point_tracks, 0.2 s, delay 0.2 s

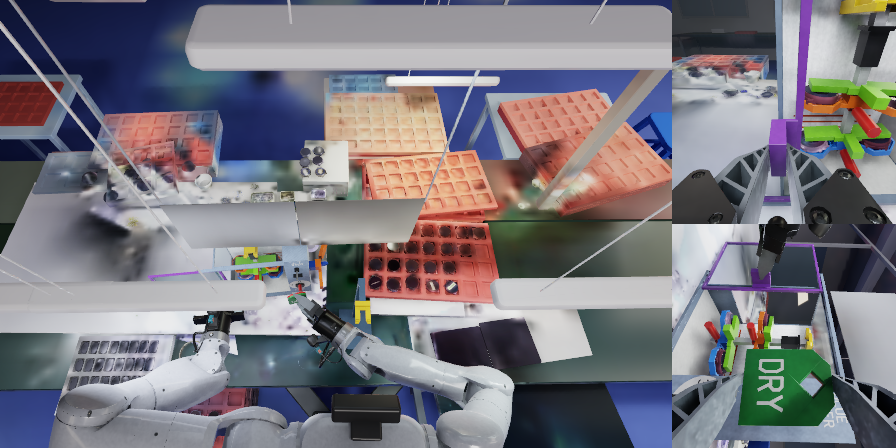R -110 218 1058, -78 -56 28, 1 -47 -88, 67. L -340 215 1119, -11 -64 76, 99 -9 7, 12. Camera 1284, 1 -49 -87
0: (330.0, 326.6, 1.024)
1: (298.7, 304.2, 1.097)
2: (296.3, 295.6, 1.020)
10: (218.8, 328.5, 1.027)
11: (229.3, 294.3, 1.120)
12: (218.6, 295.3, 1.117)

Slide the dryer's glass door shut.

0: (353.8, 331.0, 1.048)
1: (312.9, 323.2, 1.075)
2: (312.5, 320.8, 1.034)
10: (249.1, 324.8, 1.031)
11: (255.5, 291.1, 1.124)
12: (248.8, 291.8, 1.122)
